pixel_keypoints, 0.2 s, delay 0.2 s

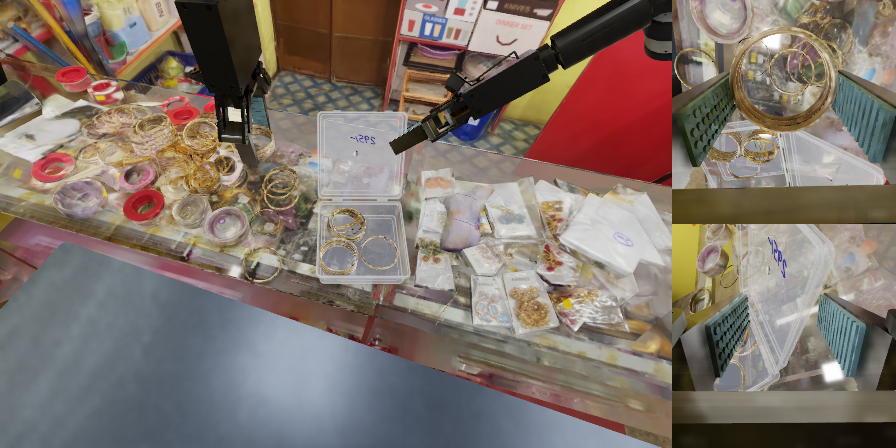R 112 -139 534, -76 35 55, 38 -45 81, 47. L -120 -124 481, 0 54 84, 13 -83 54, 62. Base. Head 19 57. Camera 497, 1 -54 -84

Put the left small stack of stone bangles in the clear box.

R638316500562384496571368503 L431281515449364509439418515 B500500502 E500500
